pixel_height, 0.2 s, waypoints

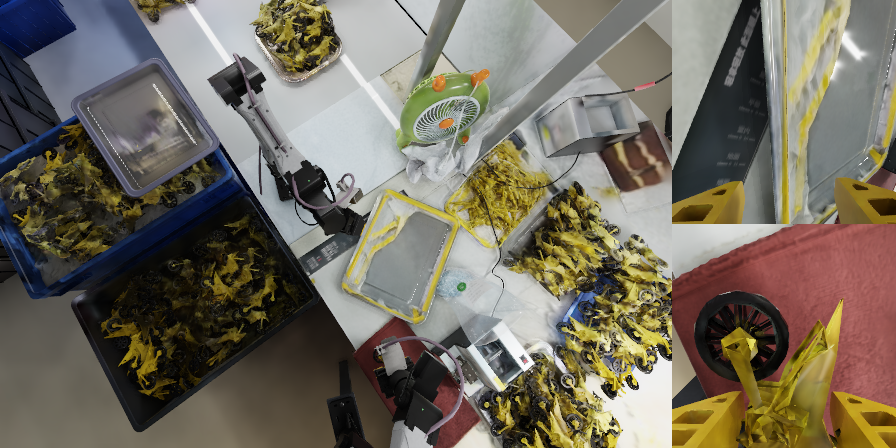R 149 891 -229, -8 99 11, 94 4 34, 43. L 47 868 148, 58 78 -24, 72 -63 -30, 44. Camera 955, 0 98 18, 100 0 0

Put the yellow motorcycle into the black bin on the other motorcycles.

R395365080505500497490 L352228087500501500499
